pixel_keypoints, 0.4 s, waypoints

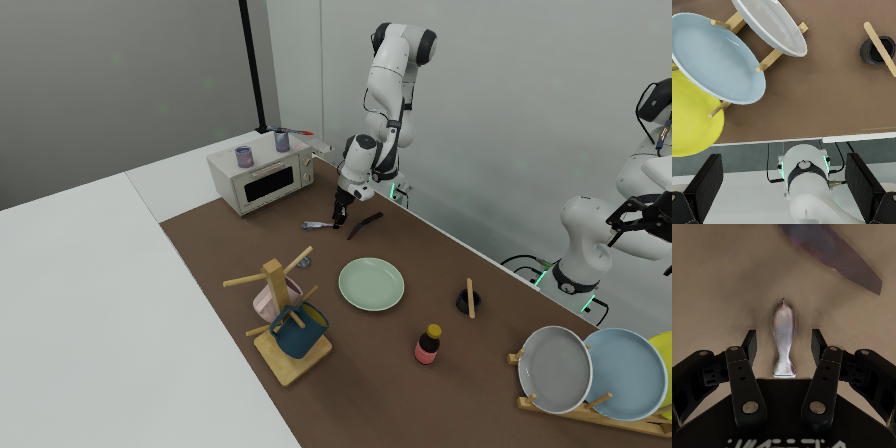R -2 -8 1163, -28 73 62, 5 66 -75, 55. L 579 67 585, 0 75 67, -59 -54 60, 87. Camera 787, 0 -75 -66

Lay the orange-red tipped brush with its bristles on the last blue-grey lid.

R507405431497437443497458433 L845480500
